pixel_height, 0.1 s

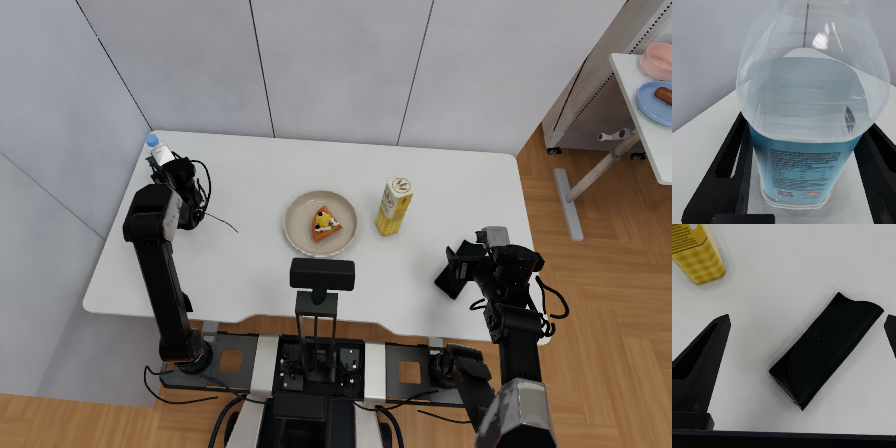R 320 764 345, -2 58 82, 100 0 2, 96. L -468 869 664, -60 17 78, 79 0 61, 58. Camera 952, 2 88 47, 100 -2 0

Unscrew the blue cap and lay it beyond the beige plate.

R472250187500500500501 L162157097500500500460
